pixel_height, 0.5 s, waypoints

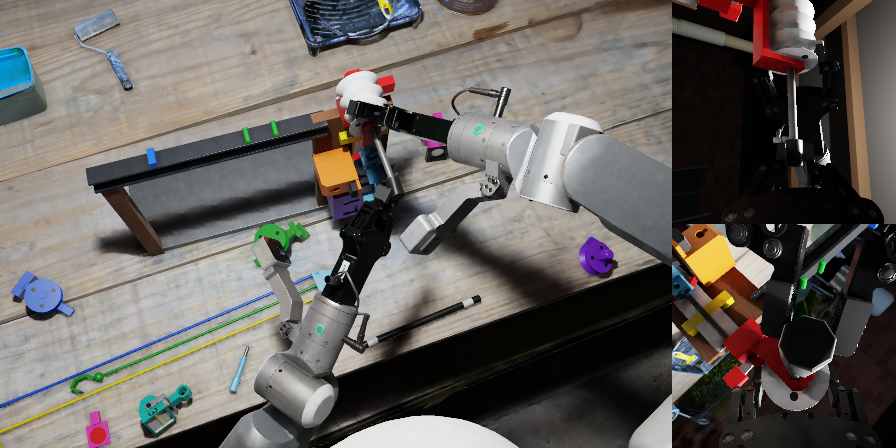R 48 664 426, -67 51 54, -68 -70 -19, 56. L 59 678 317, 43 -36 83, -47 -87 -14, 15. Camera 1067, 0 92 39, 100 0 0

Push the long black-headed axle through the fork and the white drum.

R375115403500500500459 L377176390500500500485
